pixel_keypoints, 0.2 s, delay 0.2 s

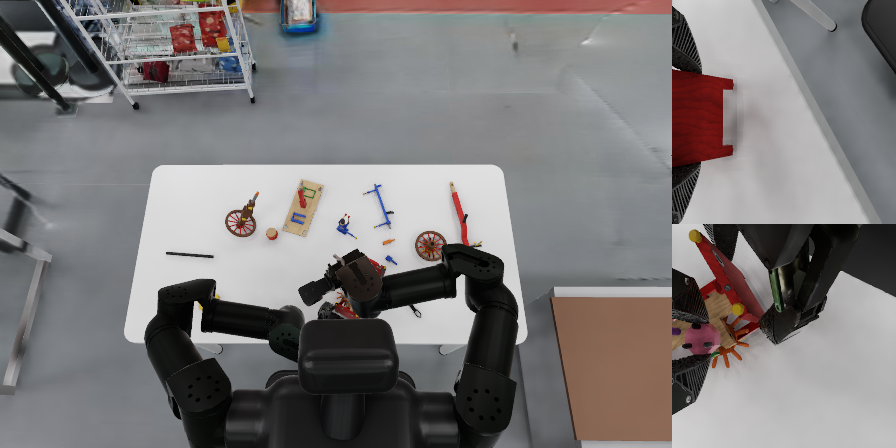R 33 195 1283, 3 37 93, -47 -81 34, 27. L 33 261 1305, 26 -8 96, -86 -48 20, 74. Camera 1346, -1 -37 -93

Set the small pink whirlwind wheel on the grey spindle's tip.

R510585503513606506509597499 L501652499504627496519641503
